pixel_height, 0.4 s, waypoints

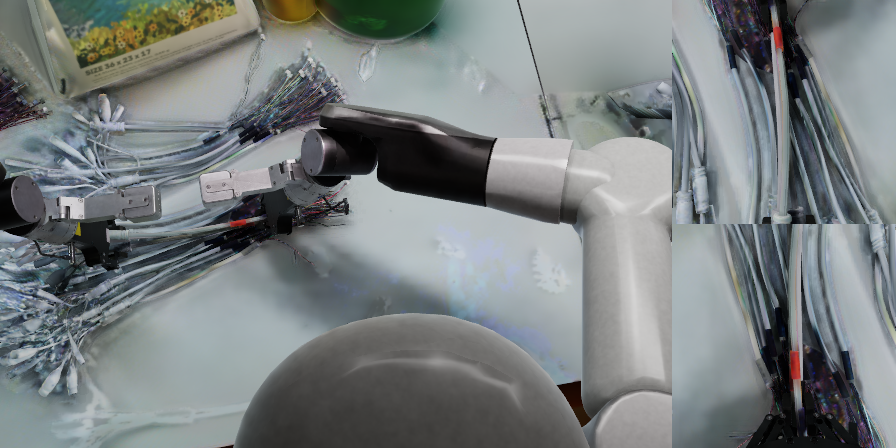R -113 1045 282, -47 88 -9, -20 0 98, 12. L -337 1039 242, 26 96 5, 14 1 -99, 33. Camera 1088, 0 97 25, 100 0 0

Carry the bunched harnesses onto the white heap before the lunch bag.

R264220040500500500488 L117244045499501500467
